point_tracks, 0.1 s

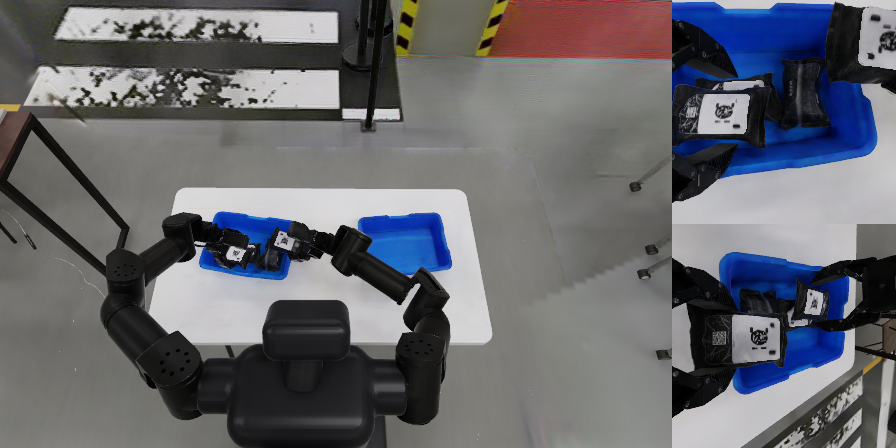R -148 77 1443, -59 7 81, 30 -91 29, 64. L -353 106 1476, 25 36 90, -24 92 -30, 83. Camera 1411, 2 -50 -87
0: (312.5, 245.0, 1.346)
1: (290.0, 257.1, 1.430)
2: (297.8, 234.9, 1.455)
10: (221.4, 242.7, 1.368)
11: (233.4, 267.1, 1.460)
12: (242.4, 240.0, 1.492)

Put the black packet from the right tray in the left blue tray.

0: (310.6, 242.0, 1.327)
1: (289.8, 249.3, 1.417)
2: (293.8, 237.5, 1.430)
10: (218.3, 239.2, 1.343)
11: (230.6, 264.3, 1.435)
12: (239.9, 236.6, 1.467)
